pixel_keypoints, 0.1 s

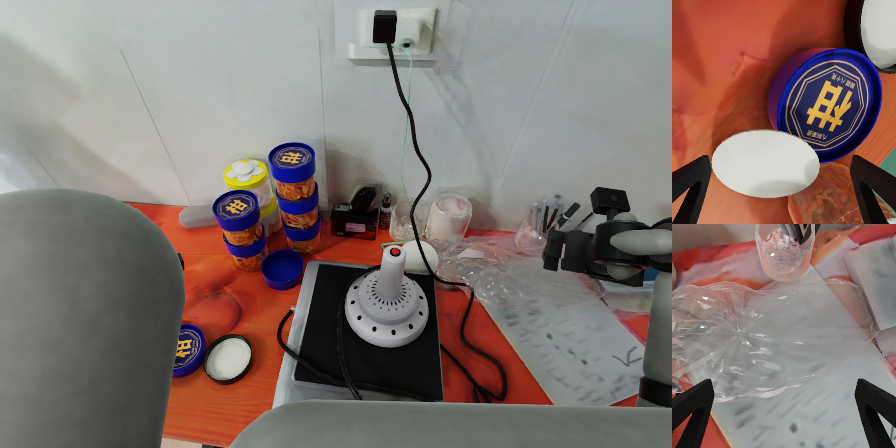R 430 65 600, 19 17 97, 96 19 -22, 89. L -351 189 637, 29 80 53, 52 33 -79, 89. Base. Camera 644, -2 -70 -72

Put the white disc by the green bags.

R777545500 L280579505323672500318622507 B500500500
